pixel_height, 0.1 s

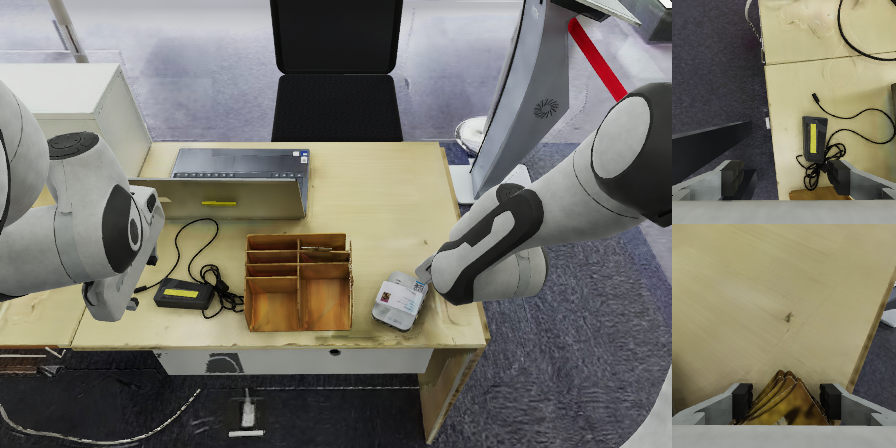R 241 794 566, -16 96 25, 84 0 55, 58. L -314 637 418, -1 100 -1, 10 1 99, 73. Camera 807, 0 76 65, 100 -1 0

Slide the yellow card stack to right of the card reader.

R450270017500495500493 L141280170500500500501
